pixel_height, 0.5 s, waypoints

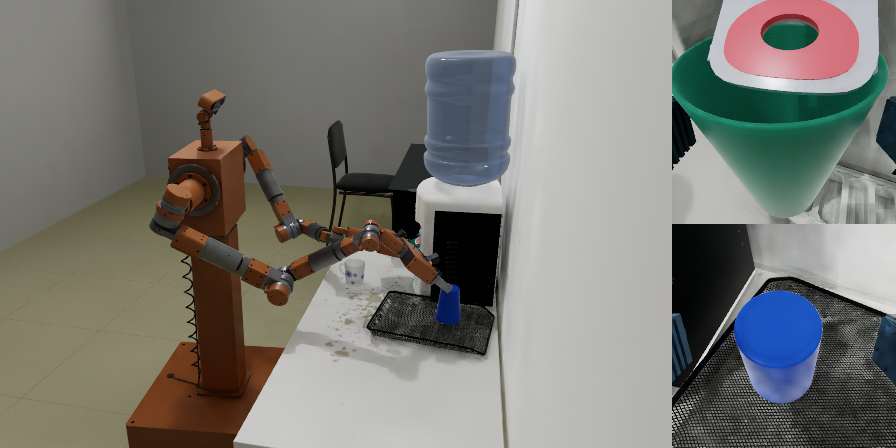R 321 783 1644, 76 64 12, 15 1 -99, 88. L 281 805 1948, 94 30 15, 16 0 -99, 88. Base. Camera 922, 0 34 94, 100 0 0

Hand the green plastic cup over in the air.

R442281139500500500501 L421250112500500500501 B500500500
